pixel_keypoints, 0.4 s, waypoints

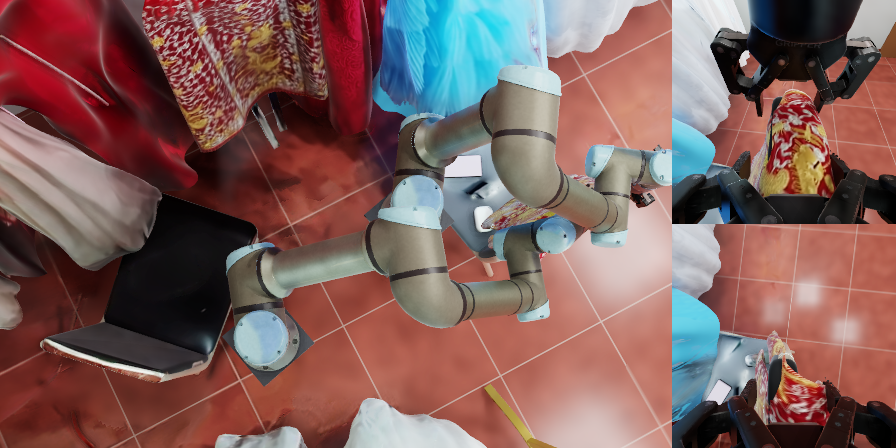R 715 -99 2077, 3 8 100, 56 82 -8, 74. L 650 -56 2064, 56 -27 78, 57 81 -12, 83. Camera 2888, 0 -16 -99

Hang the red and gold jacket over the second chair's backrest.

R798432500777429499789454501 L741487493774492490747438491
